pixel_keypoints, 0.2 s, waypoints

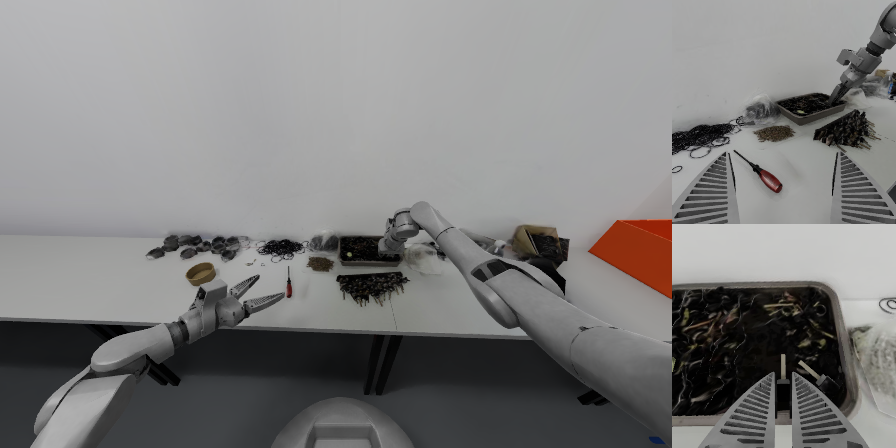R 232 149 903, 2 46 89, 100 3 -4, 17. L -227 211 637, 54 -16 83, 82 30 -48, 119. Base. Camera 672, 0 -84 -54

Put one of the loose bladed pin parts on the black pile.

R555531493546544493551544494 L399619500 B500500500
